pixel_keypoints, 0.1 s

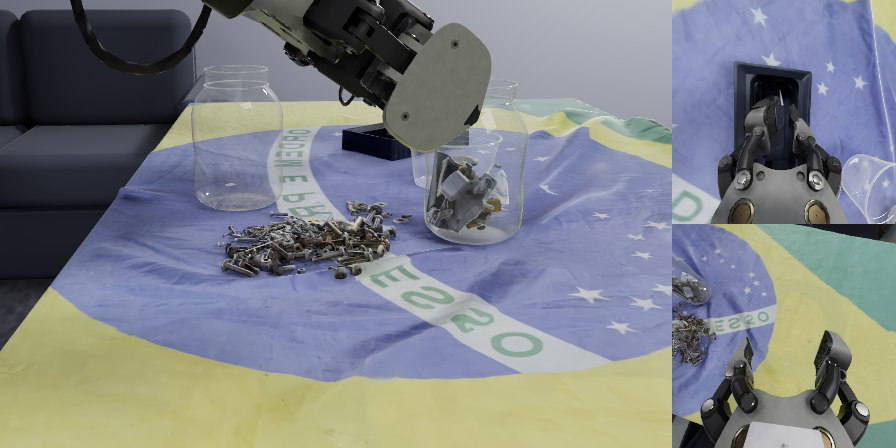R 50 -67 441, 76 48 43, 33 29 -90, 90. L 130 -169 1290, 63 58 51, 65 -4 -76, 12. Camera 266, 0 -96 -29

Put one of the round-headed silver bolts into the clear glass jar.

R421128540553313507617333602 L522239490580316482569322481
